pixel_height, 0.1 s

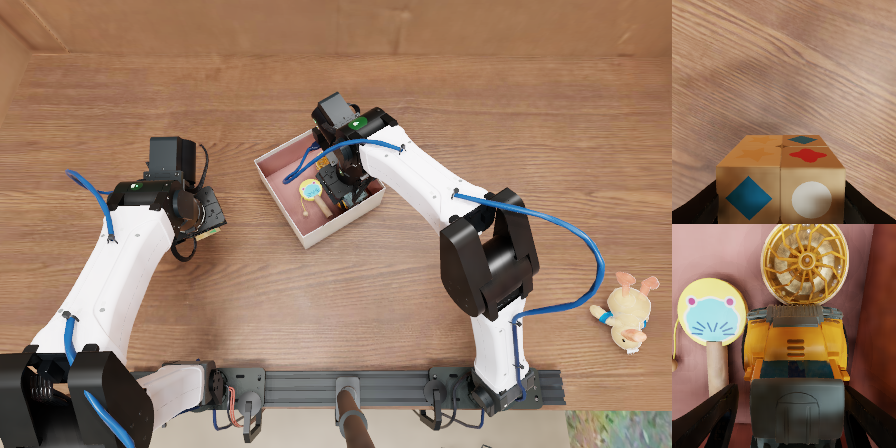R 29 735 327, -8 99 12, 83 0 56, 62. L -243 693 235, -12 96 24, 90 1 43, 50. Camera 791, 2 95 31, 100 -2 0

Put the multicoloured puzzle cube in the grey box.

R344183059501500500501 L200210114503496501484
